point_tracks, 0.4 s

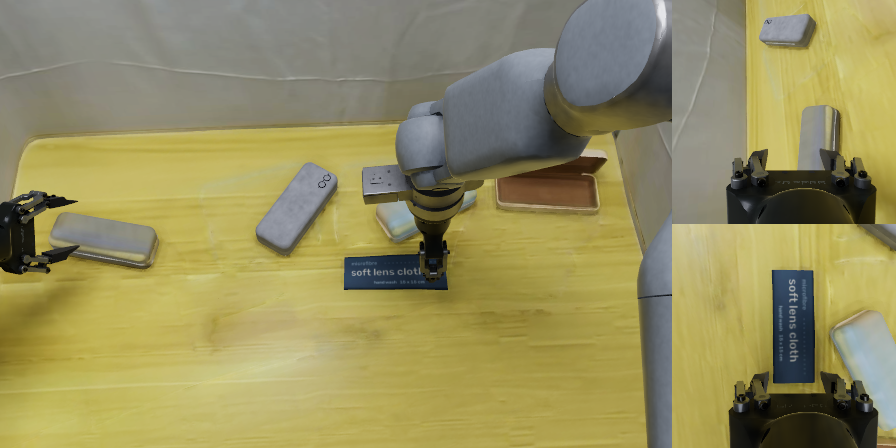R 139 53 1067, 8 47 88, -1 -88 47, 63. L -369 1 1008, 42 -17 89, -4 98 20, 64. Camera 1012, 0 -47 -88
0: (432.2, 221.7, 0.961)
1: (431.4, 285.4, 1.047)
2: (427.5, 235.1, 1.087)
10: (2.2, 240.8, 0.901)
11: (74.7, 253.5, 1.016)
12: (72.7, 195.3, 0.999)

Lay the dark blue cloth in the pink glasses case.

0: (424.8, 228.2, 0.981)
1: (431.2, 290.6, 1.065)
2: (427.4, 240.1, 1.105)
10: (2.2, 240.8, 0.901)
11: (74.7, 253.4, 1.016)
12: (72.7, 195.3, 0.999)
